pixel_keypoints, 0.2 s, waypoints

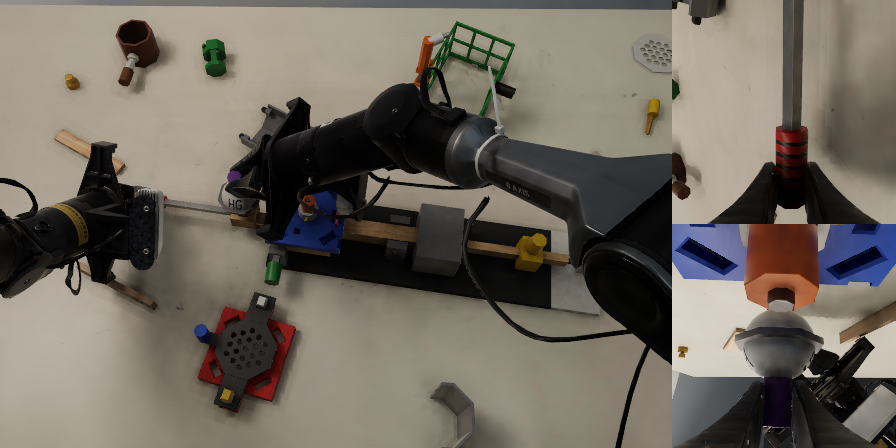R -105 -47 681, -76 17 62, -16 89 -43, 17. L -244 -30 757, 27 -27 92, -12 94 31, 16. Camera 705, 1 -44 -90

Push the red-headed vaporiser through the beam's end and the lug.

R485401502410411505400468497 L241504500305482499306447501
